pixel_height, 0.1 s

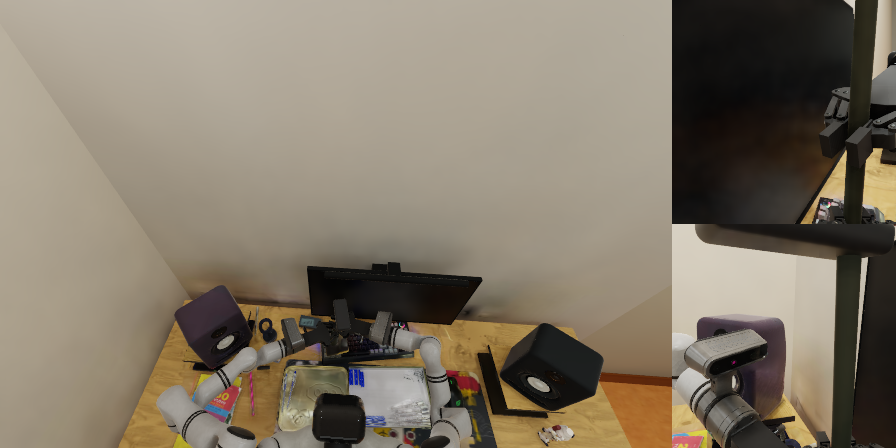R 8 974 448, -91 23 36, 35 -7 93, 13. L 24 1050 451, 88 22 42, 41 10 -91, 14. Camera 1289, 1 73 68, 100 -2 0

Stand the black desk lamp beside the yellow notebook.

R333320316500499500540 L337329239500500500486
